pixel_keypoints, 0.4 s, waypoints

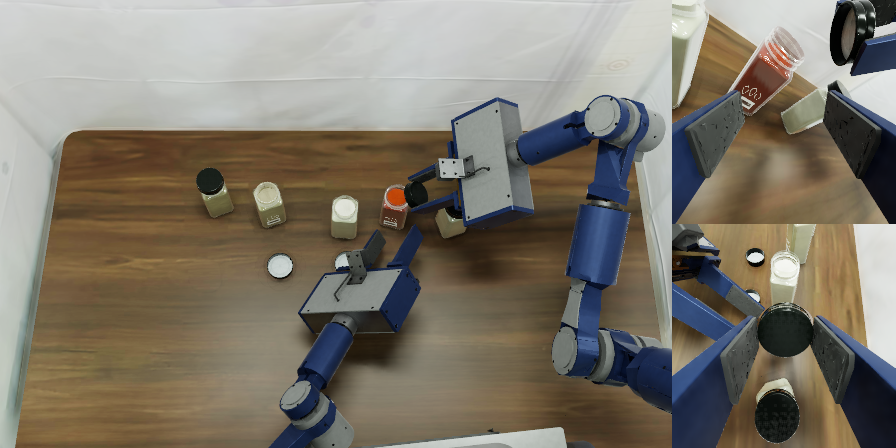R 125 -44 1137, -62 26 74, -7 -96 28, 40. L 90 23 1177, 45 -65 61, 75 -10 -66, 61. Camera 1205, 0 -32 -95

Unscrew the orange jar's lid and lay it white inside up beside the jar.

R668443517593475503592456495 L513609488576521474544535486
